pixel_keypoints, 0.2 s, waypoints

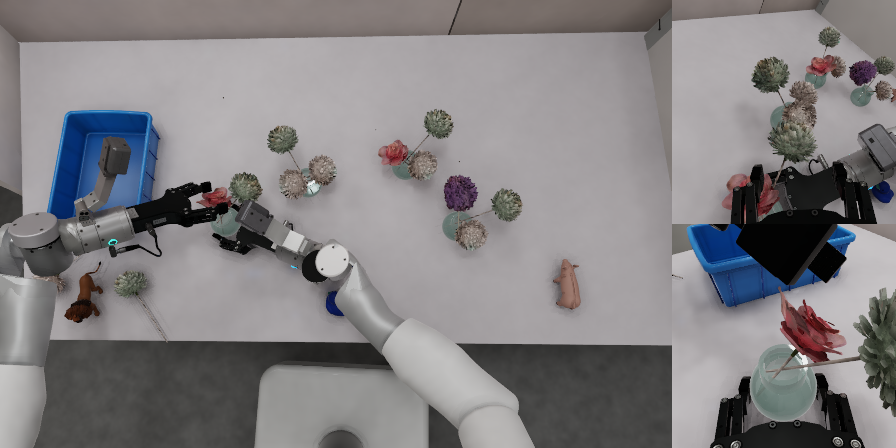R -215 -3 904, -85 -30 43, 43 -87 23, 60. L -214 -45 791, 82 -29 49, 56 53 -64, 66. Camera 895, 0 -25 -97

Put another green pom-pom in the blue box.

R440527500385520502400476498 L320476518400473510381433514
